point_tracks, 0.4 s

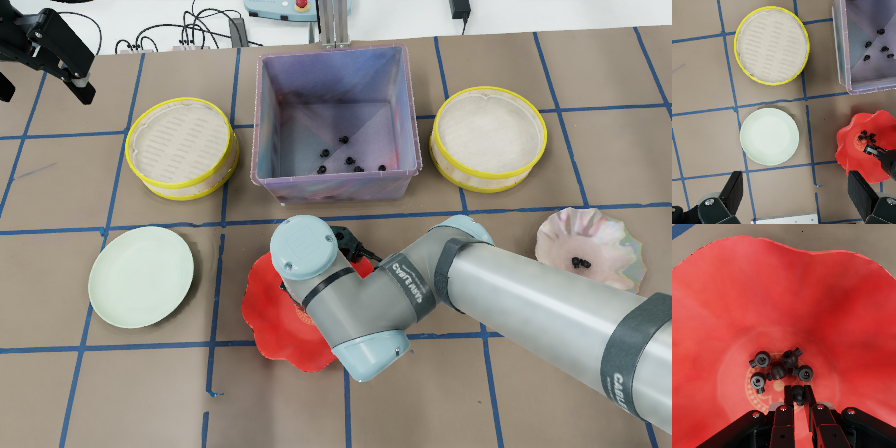R -26 152 772, 5 41 91, 88 41 -24, 14. L -314 -139 476, 5 41 91, 99 7 -8, 89. Camera 791, -5 -41 -91
0: (314.7, 290.9, 0.662)
1: (313.0, 304.8, 0.776)
2: (329.5, 313.5, 0.768)
10: (-40.6, 1.8, 0.367)
11: (98.1, 99.7, 0.472)
12: (4.7, 95.5, 0.481)

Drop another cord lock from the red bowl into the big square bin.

0: (313.4, 227.9, 0.609)
1: (315.2, 253.9, 0.721)
2: (325.6, 259.2, 0.717)
10: (-40.6, 1.9, 0.367)
11: (98.2, 99.6, 0.472)
12: (4.7, 95.6, 0.481)
